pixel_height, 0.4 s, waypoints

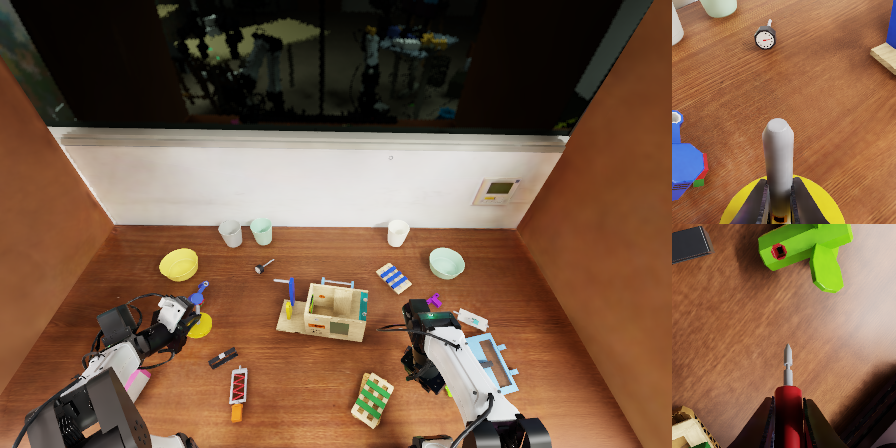R 244 791 223, 23 97 -13, 62 -25 -74, 12. L -354 768 376, 45 51 74, 83 9 -56, 10. Camera 886, 2 73 69, 100 -3 0

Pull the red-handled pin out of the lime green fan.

R419370102535483480488 L199314109484512542490
